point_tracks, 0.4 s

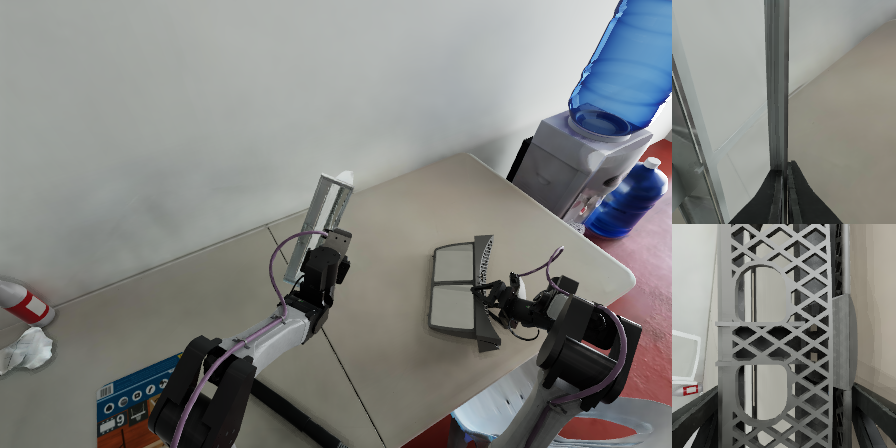R 392 203 908, -60 -9 79, 56 67 49, 78. L -19 54 833, 8 -52 85, 94 33 11, 3. Camera 874, -2 -67 -74
0: (527.8, 312.3, 0.813)
1: (474.6, 288.8, 0.884)
2: (487.1, 309.0, 0.933)
10: (322.9, 277.7, 0.731)
11: (332.9, 247.2, 0.834)
12: (324.2, 244.3, 0.832)

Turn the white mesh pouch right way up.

0: (529.0, 310.9, 0.812)
1: (478.3, 290.9, 0.891)
2: (485.0, 302.3, 0.921)
10: (329.8, 287.4, 0.766)
11: (333.1, 260.9, 0.876)
12: (330.2, 254.9, 0.868)
